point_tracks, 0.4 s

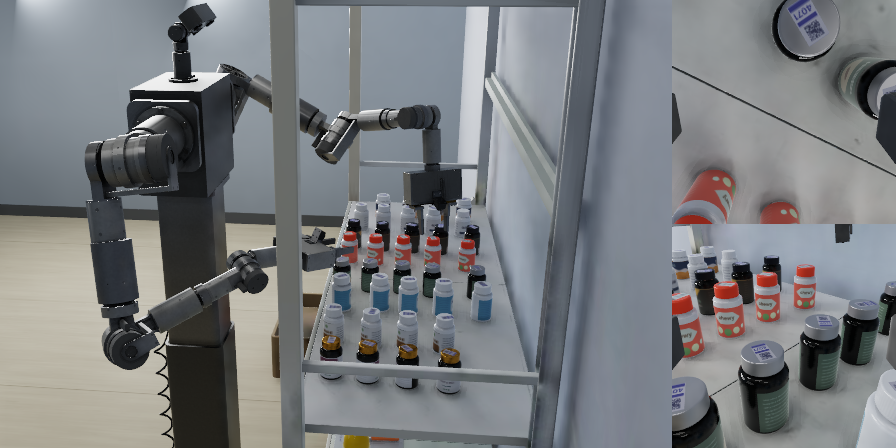R 10 56 1896, 79 -11 60, 61 27 -75, 68. L 263 11 1983, 5 98 20, -94 12 -33, 66. Camera 867, 0 -94 -34
0: (301.7, 251.9, 1.823)
1: (329.7, 240.7, 1.929)
2: (350.7, 250.9, 1.863)
10: (432.8, 183.9, 1.959)
11: (419.6, 230.1, 1.969)
12: (448.2, 226.2, 1.997)

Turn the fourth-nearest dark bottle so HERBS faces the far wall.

0: (265.5, 247.9, 1.803)
1: (295.7, 237.1, 1.908)
2: (315.7, 247.3, 1.843)
10: (432.8, 183.8, 1.959)
11: (419.5, 230.1, 1.969)
12: (448.2, 226.2, 1.997)
